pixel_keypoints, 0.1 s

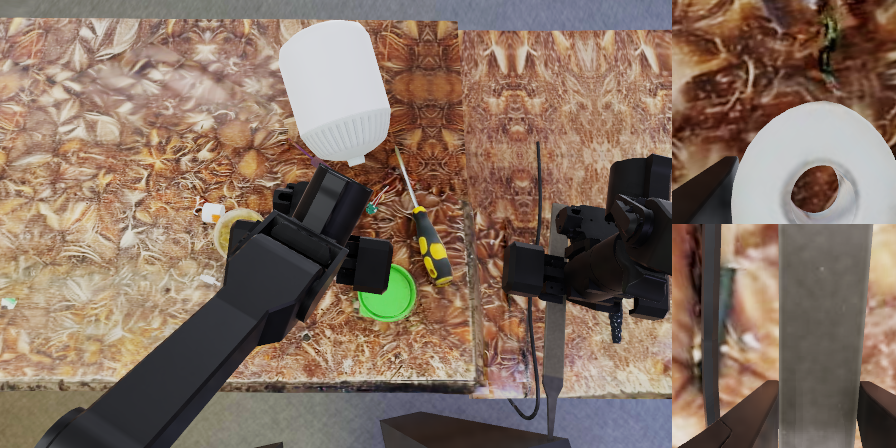R 297 92 651, 0 33 94, 98 18 -6, 21. L -26 33 635, 6 -8 99, 99 14 -5, 46. Camera 636, 0 -33 -94

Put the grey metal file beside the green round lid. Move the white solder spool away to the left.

R777558464720592470735596471 L466550456500535465455525464
